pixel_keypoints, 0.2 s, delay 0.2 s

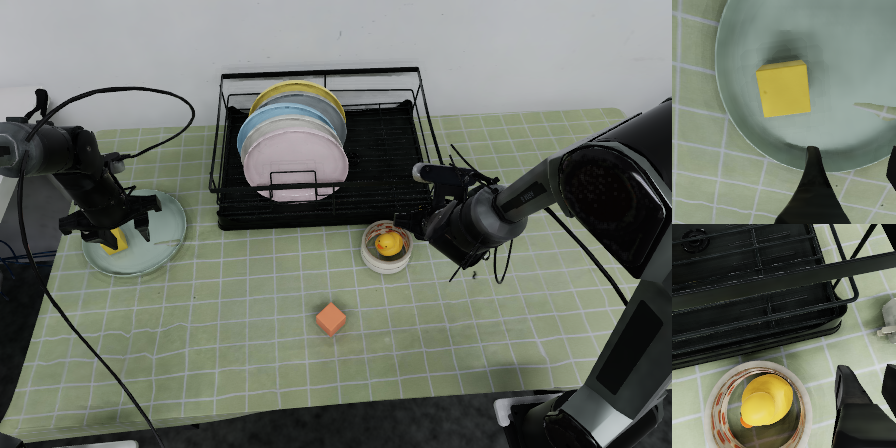R 167 -5 729, 8 -8 99, 99 13 -7, 20. L -347 22 721, -2 53 85, 95 -26 19, 45. Camera 702, 1 -53 -85

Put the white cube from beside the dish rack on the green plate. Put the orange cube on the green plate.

R675469505659458501679470493 L334504430377568429333561448
